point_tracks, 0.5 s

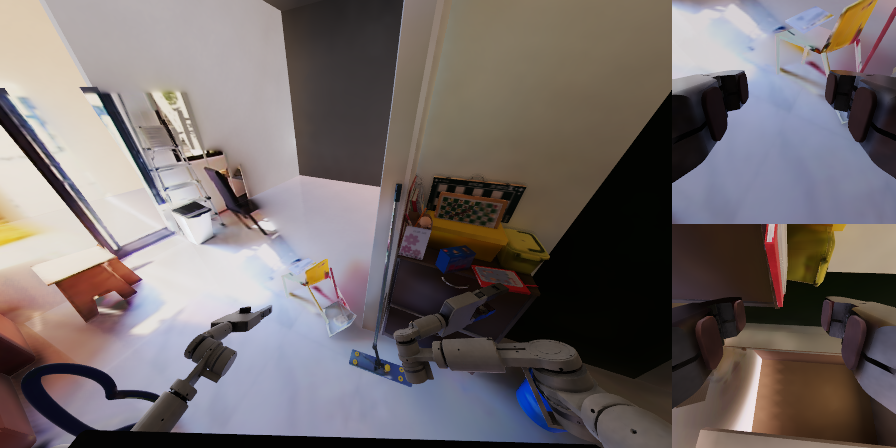R 633 296 745, 94 -13 33, 5 -87 -50, 101. L -409 455 1005, 2 19 98, 100 -3 -2, 102. Base. Head 0 32. Camera 674, -1 -85 -52
0: (474.7, 307.0, 0.706)
1: (488.8, 308.4, 0.775)
2: (503.2, 288.0, 0.715)
10: (248.8, 315.5, 0.888)
11: (270.9, 308.8, 1.004)
12: (248.3, 309.3, 1.007)
base: (0.000, 0.000, 0.000)
head: (0.000, 0.556)

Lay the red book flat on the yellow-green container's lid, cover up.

0: (474.7, 307.1, 0.706)
1: (488.8, 308.4, 0.775)
2: (503.2, 288.0, 0.715)
10: (248.9, 315.5, 0.888)
11: (270.9, 308.8, 1.004)
12: (248.3, 309.3, 1.006)
base: (0.003, 0.015, 0.042)
